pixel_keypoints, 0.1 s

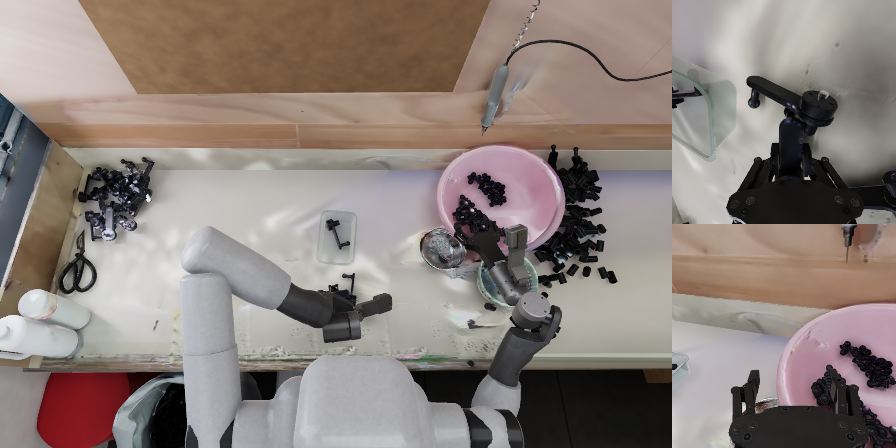R 346 -2 1019, -28 -75 60, 96 -25 15, 72. L -6 199 1105, -7 -8 99, 9 99 9, 23. Camera 1126, 2 -39 -92

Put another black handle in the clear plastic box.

L501625500497612499497601501
